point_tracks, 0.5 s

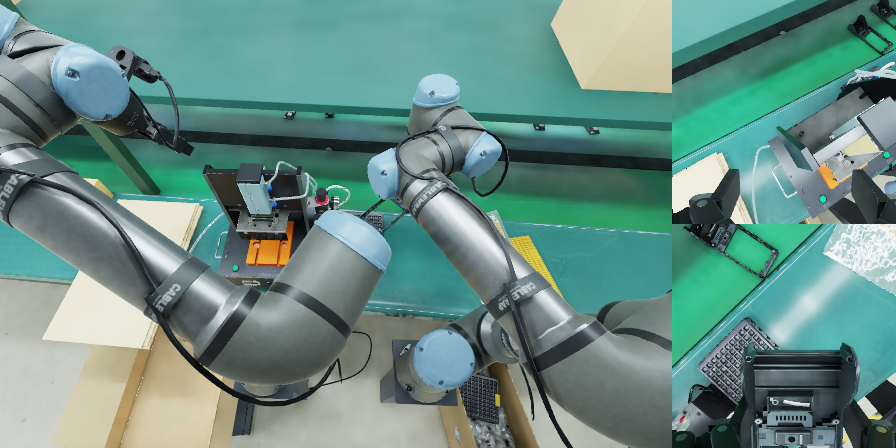R 182 -76 835, 2 53 85, 68 62 -40, 70. L -331 -169 663, 26 17 95, 83 47 -31, 88. Camera 953, -2 -53 -85
0: (414.4, 163.3, 0.733)
1: (392.8, 185.2, 0.853)
2: (419.2, 205.3, 0.817)
10: (124.8, 114.5, 0.549)
11: (194.3, 153.2, 0.647)
12: (159.4, 133.1, 0.680)

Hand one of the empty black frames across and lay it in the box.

0: (383.7, 119.2, 0.607)
1: (371.7, 153.7, 0.724)
2: (384.2, 172.2, 0.695)
10: (156.3, 100.3, 0.530)
11: (217.4, 156.7, 0.608)
12: (202.2, 122.9, 0.659)
